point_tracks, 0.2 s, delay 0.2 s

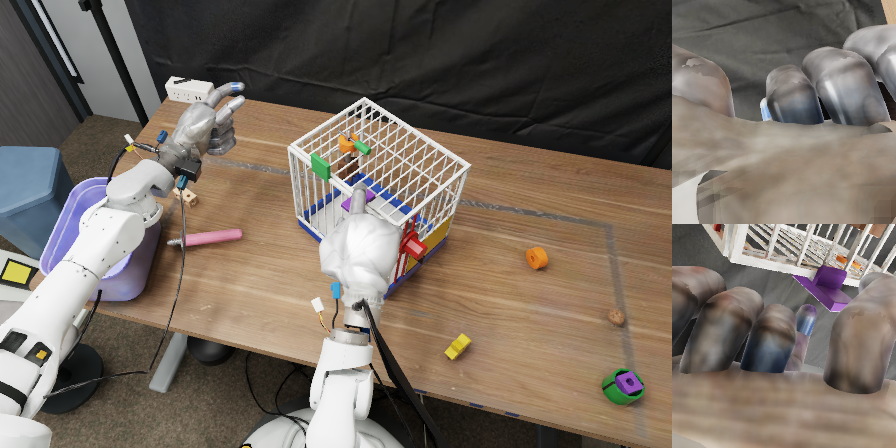R 30 -22 780, 1 -47 88, -52 75 40, 44, tips -49 -143 220, -54 -208 221, -19 -163 137, 1 -168 131, 22 -172 125. L -182 -239 903, 95 -31 1, -16 -45 88, 97, tips -54 113 213, -60 229 213, -11 152 137, 10 155 132, 31 158 127. Camera 880, 0 -60 -80
0: (356.1, 247.1, 0.674)
1: (364.2, 196.2, 0.767)
2: (343.9, 224.8, 0.792)
3: (-0.049, -0.143, 0.220)
4: (-0.054, -0.208, 0.221)
5: (-0.019, -0.163, 0.137)
6: (0.001, -0.168, 0.131)
7: (0.022, -0.172, 0.125)
10: (184.7, 120.9, 0.902)
11: (243.7, 96.0, 0.955)
12: (242.7, 109.3, 0.852)
13: (-0.054, 0.113, 0.213)
14: (-0.060, 0.229, 0.213)
15: (-0.011, 0.152, 0.137)
16: (0.010, 0.155, 0.132)
17: (0.031, 0.158, 0.127)

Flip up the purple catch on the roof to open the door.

0: (361.6, 232.7, 0.658)
1: (369.4, 182.3, 0.751)
2: (348.8, 211.3, 0.776)
10: (184.8, 120.9, 0.902)
11: (243.7, 96.1, 0.955)
12: (242.7, 109.3, 0.852)
